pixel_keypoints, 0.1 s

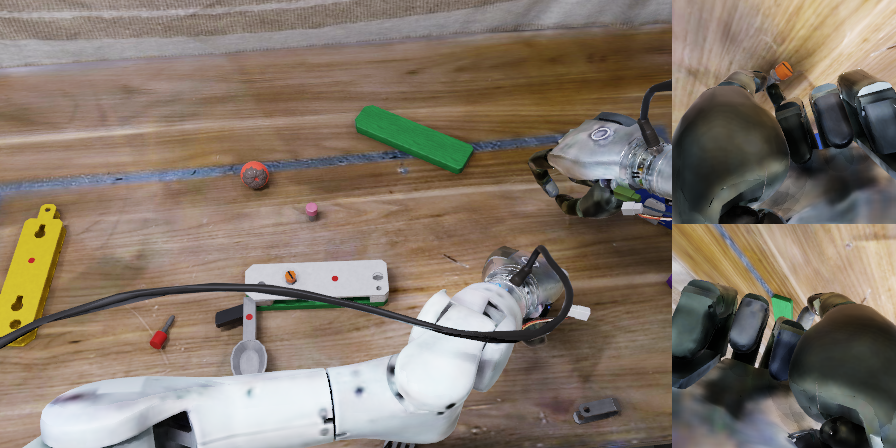R 271 -33 926, -10 40 91, 42 85 -33, 0, tips -3 -155 237, -5 -159 236, 5 -144 145, 30 -140 147, 46 -147 132. L 260 128 941, 14 58 80, 23 -81 54, 4, tips -40 157 228, -40 170 226, -22 150 141, 1 149 140, 15 160 128. Camera 881, 0 -57 -82

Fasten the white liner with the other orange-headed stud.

R755391500t500500500i500500500l500500500 L694575489682627495679647499t500500500i500500500
